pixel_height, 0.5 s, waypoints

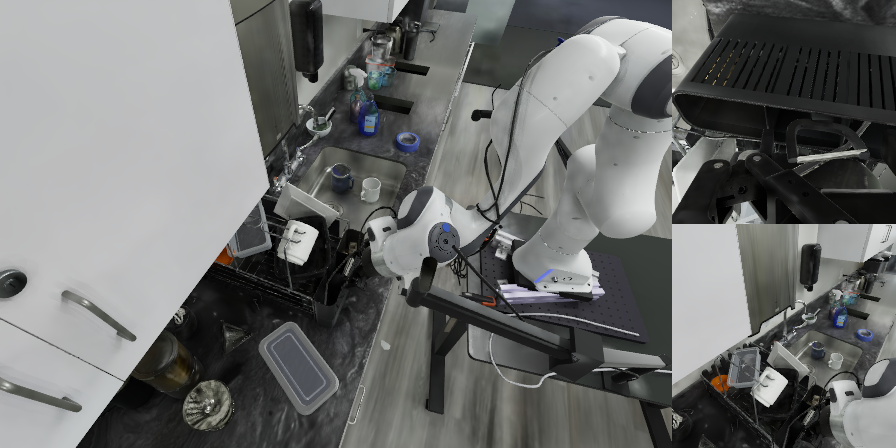R 41 734 453, -43 83 36, -38 19 -90, 78. Camera 1067, 0 77 63, 100 0 0

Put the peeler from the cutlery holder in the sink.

R350267335501501501499
